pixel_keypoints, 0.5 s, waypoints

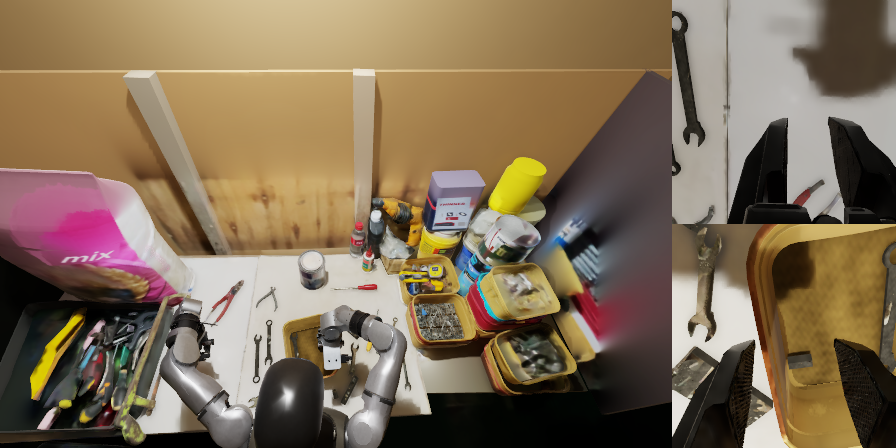R -18 399 896, -4 72 70, -99 4 -10, 43. L -408 397 863, 1 78 63, -99 10 -11, 22. Camera 1051, 2 -66 -75

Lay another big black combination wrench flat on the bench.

R465658528477677534456683526 L355661500363694501373691499
